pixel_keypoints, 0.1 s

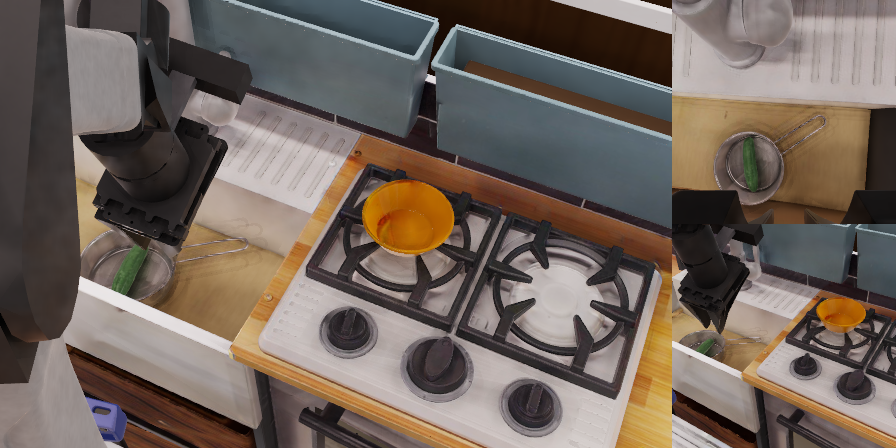R -157 20 743, 4 27 96, 93 34 -14, 26. Camera 613, 0 -60 -80

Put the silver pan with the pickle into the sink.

R283448487300491490343515492
